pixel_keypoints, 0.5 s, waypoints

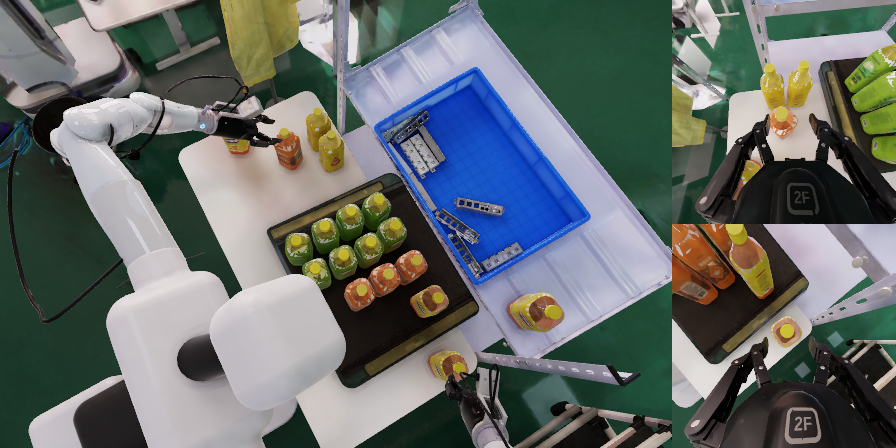R 347 414 1114, 7 -16 98, 98 18 -4, 65. L -188 -292 1310, 66 -6 75, 38 89 -26, 65. Camera 1446, 0 -27 -96

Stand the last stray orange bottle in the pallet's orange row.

R639768500611725500646735500 L408353503444376504432340505
